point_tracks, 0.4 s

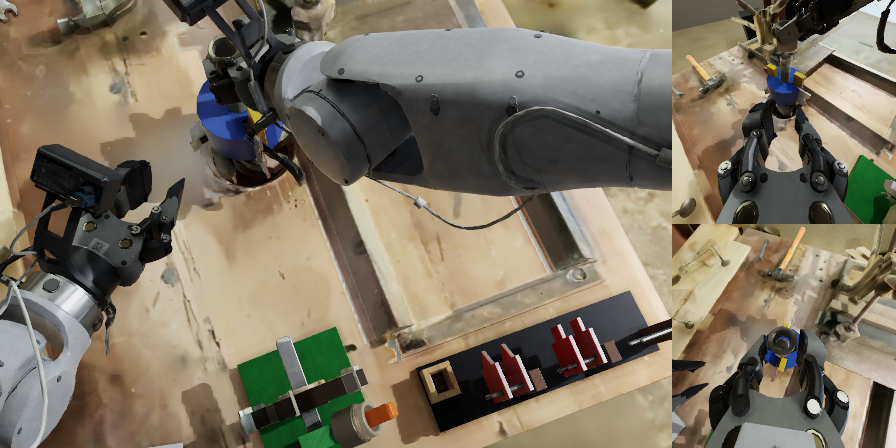R -114 -179 664, -56 -38 74, 73 -64 23, 42. L -180 -42 657, 40 -72 57, 91 39 -13, 25. Camera 798, 0 -32 -95
0: (285.2, 78.1, 0.576)
1: (204.9, 72.0, 0.657)
2: (250.1, 37.7, 0.671)
10: (91.9, 271.8, 0.588)
11: (181.9, 192.1, 0.654)
12: (144.0, 175.4, 0.660)

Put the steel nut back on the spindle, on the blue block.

0: (282.0, 82.9, 0.584)
1: (218.2, 63.7, 0.669)
2: (232.8, 52.6, 0.674)
10: (91.8, 271.6, 0.588)
11: (182.1, 192.2, 0.654)
12: (143.8, 175.3, 0.660)
